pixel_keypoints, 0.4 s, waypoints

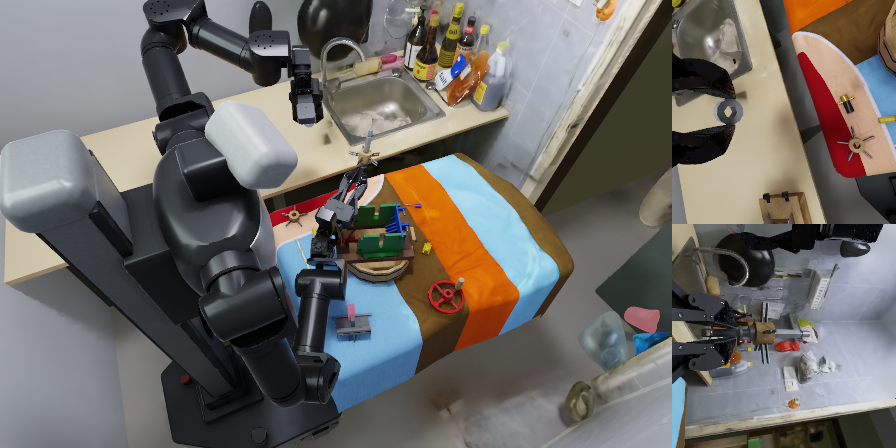R 70 -148 1169, 44 -86 26, 89 38 -23, 11. L -84 -317 1283, 1 35 94, -100 8 -2, 34. Camera 1146, 0 -57 -82

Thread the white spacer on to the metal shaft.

R506476500522420499528424501 L482263423482322413490320415
